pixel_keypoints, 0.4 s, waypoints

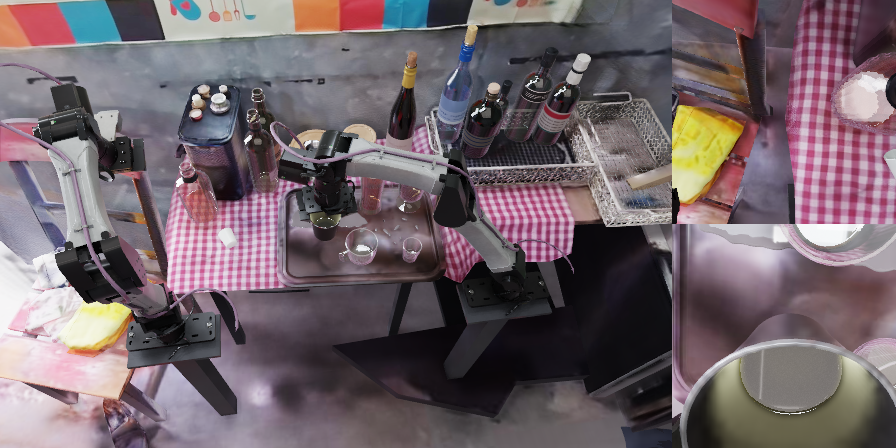R -25 -21 1112, -6 44 89, 98 -14 14, 76. L -462 -125 1021, -6 11 99, 99 -13 8, 90. Camera 1081, 0 -55 -84

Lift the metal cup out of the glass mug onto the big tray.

R482466542471506539493500534
